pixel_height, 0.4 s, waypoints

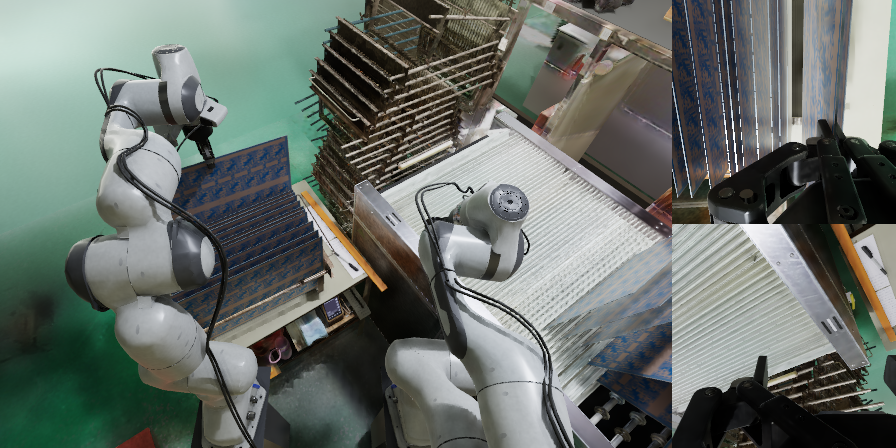R 298 796 537, 0 90 45, -100 -1 1, 87. L -371 770 748, -2 100 -4, -47 3 88, 3. Camera 1362, 0 82 57, 100 0 0

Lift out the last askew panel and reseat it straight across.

R448228566500500500501 L219201432503500494497
